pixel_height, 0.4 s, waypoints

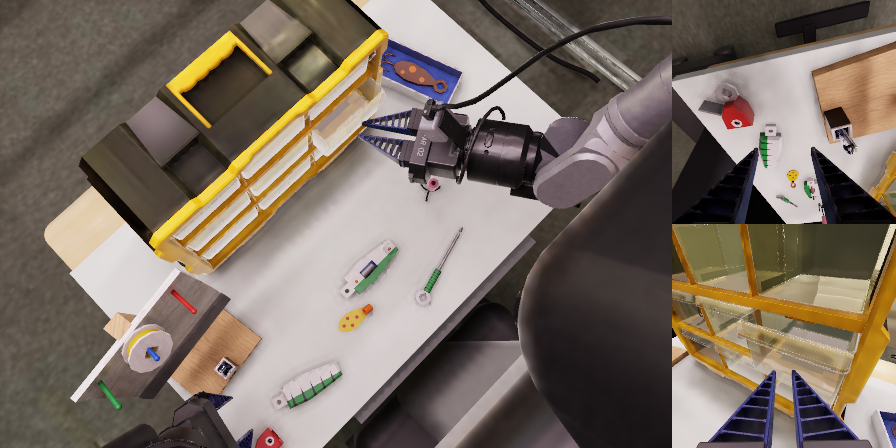R 44 853 311, -94 21 26, 27 0 96, 18. L -146 929 -108, 20 96 19, -56 -5 83, 55. Camera 1016, 0 98 19, 100 0 0

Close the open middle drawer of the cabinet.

R351115165501500501499 L237417087500500500501
